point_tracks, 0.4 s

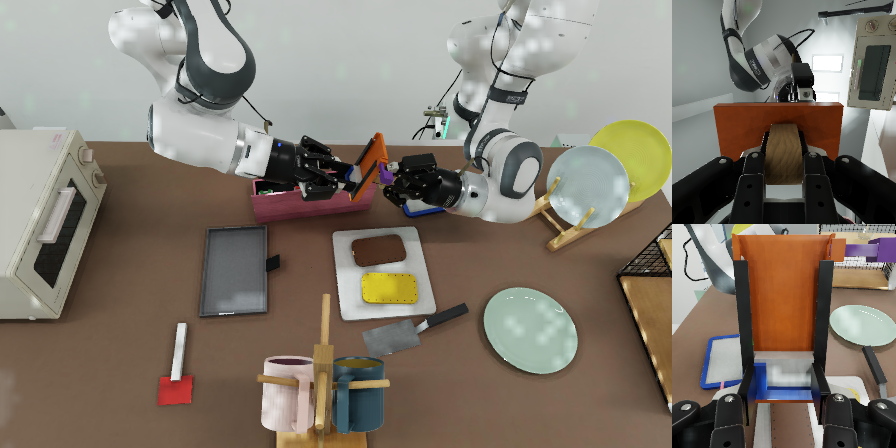R 21 -86 858, 90 17 39, 10 81 -58, 41. L 77 -93 857, -91 -16 -38, -40 58 72, 25. Camera 894, 3 -59 -81
0: (286.0, 162.8, 0.811)
1: (345.8, 165.2, 0.876)
2: (349.6, 190.2, 0.840)
10: (432.6, 185.8, 0.902)
11: (372.6, 181.2, 0.873)
12: (383.9, 165.3, 0.841)

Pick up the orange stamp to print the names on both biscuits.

0: (281.3, 167.3, 0.826)
1: (342.1, 177.0, 0.877)
2: (343.2, 185.7, 0.865)
10: (431.9, 185.8, 0.902)
11: (375.0, 176.9, 0.864)
12: (380.0, 169.7, 0.849)
